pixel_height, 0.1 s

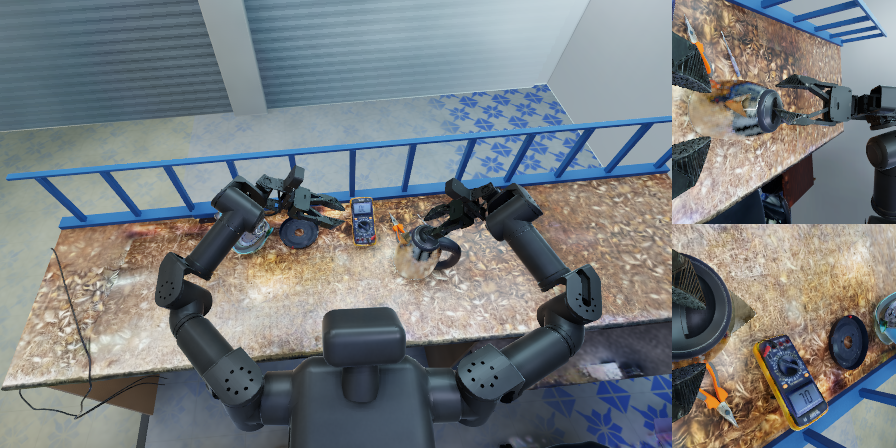R 268 1016 662, -63 76 14, 22 0 98, 49. L -4 911 637, 89 46 -3, -4 1 -100, 40. Camera 1226, -2 83 56, 100 3 0

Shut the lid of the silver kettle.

R426225220500500500501 L342216315500500500499
